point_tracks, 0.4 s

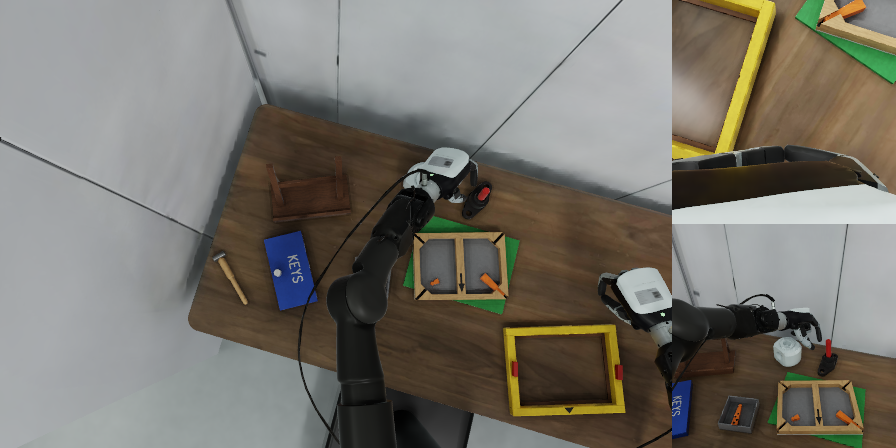R 586 157 1095, -31 25 92, -32 -94 14, 0, tips -51 144 165, -48 160 162, -38 120 98, -57 127 97, -78 130 93. L 303 -78 1144, 63 50 59, 58 -81 7, 28, tips 61 127 171, 57 177 164, 42 123 105, 60 125 99, 80 126 100. Camera 1218, 0 -15 -99
0: (651.3, 288.1, 0.985)
1: (604.3, 299.5, 1.094)
2: (600.7, 290.8, 1.097)
3: (-0.051, 0.144, 0.165)
4: (-0.048, 0.160, 0.162)
5: (-0.038, 0.120, 0.098)
6: (-0.057, 0.127, 0.097)
7: (-0.078, 0.130, 0.093)
10: (441.4, 159.9, 1.073)
11: (473.7, 181.6, 1.145)
12: (462.1, 198.5, 1.142)
13: (0.061, 0.127, 0.171)
14: (0.057, 0.177, 0.164)
15: (0.042, 0.123, 0.105)
16: (0.060, 0.125, 0.099)
17: (0.080, 0.126, 0.100)

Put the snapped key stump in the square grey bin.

3: (-0.051, 0.143, 0.165)
10: (440.9, 168.7, 1.045)
11: (465.0, 188.6, 1.137)
12: (448.2, 205.3, 1.137)
13: (0.061, 0.128, 0.171)
14: (0.057, 0.176, 0.164)
